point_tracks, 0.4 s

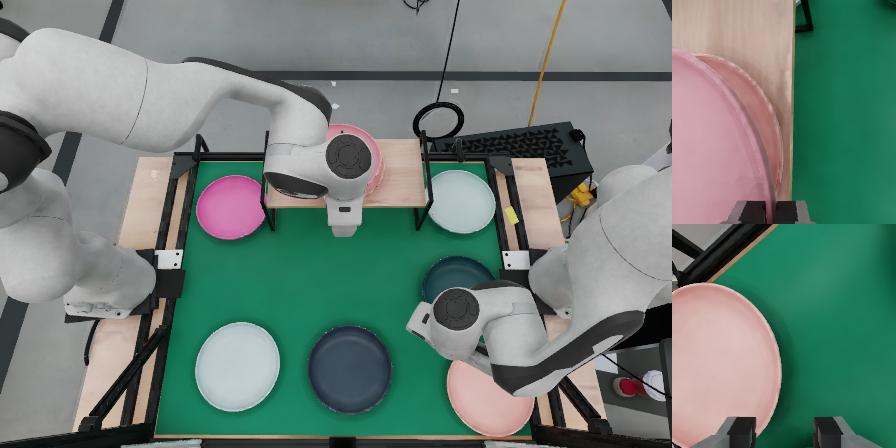R 255 278 860, 23 51 83, -81 -37 45, 30. L 11 -68 868, -3 12 99, 2 99 -12, 5. Camera 1007, 0 -40 -92
0: (454.0, 336.2, 0.760)
1: (463.8, 356.9, 0.849)
2: (442.0, 345.0, 0.871)
10: (343.6, 181.0, 0.749)
11: (341.2, 198.9, 0.867)
12: (341.0, 187.8, 0.870)

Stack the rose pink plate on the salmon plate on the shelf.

0: (452.9, 341.8, 0.767)
1: (462.7, 362.2, 0.855)
2: (440.9, 350.9, 0.877)
10: (345.6, 179.7, 0.760)
11: (344.5, 195.5, 0.879)
12: (344.6, 186.7, 0.881)
